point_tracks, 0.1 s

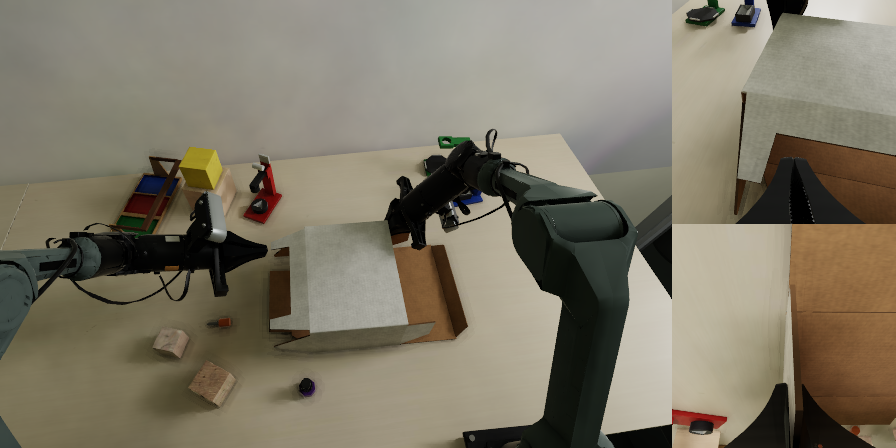R 100 15 781, -56 51 65, 9 82 -56, 2. L -137 49 690, 87 2 49, 29 79 -54, 0. Camera 723, 0 -57 -82
0: (427.4, 198.9, 0.703)
1: (384.2, 226.9, 0.788)
2: (386.0, 236.1, 0.775)
10: (188.6, 252.1, 0.631)
11: (260.4, 255.8, 0.685)
12: (258.4, 246.5, 0.695)

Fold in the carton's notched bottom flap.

0: (427.4, 198.8, 0.703)
1: (384.3, 227.3, 0.787)
2: (385.9, 235.5, 0.776)
10: (203.2, 243.3, 0.658)
11: (271.2, 248.2, 0.711)
12: (269.3, 239.4, 0.722)
